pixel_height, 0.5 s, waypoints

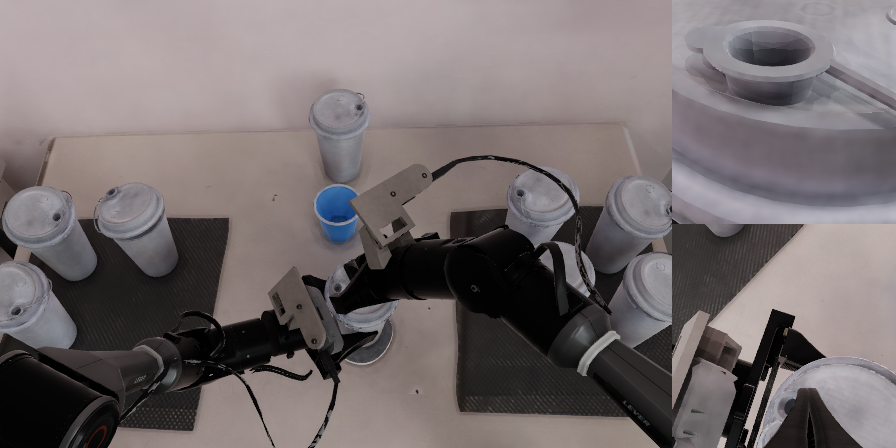R 2 648 324, -54 75 38, 75 21 63, 0. L 2 771 326, 86 36 36, 40 -2 -92, 69. Camera 848, -3 86 52, 100 3 0

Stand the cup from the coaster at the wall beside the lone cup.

R355273201501500501574 L353316073499500502524
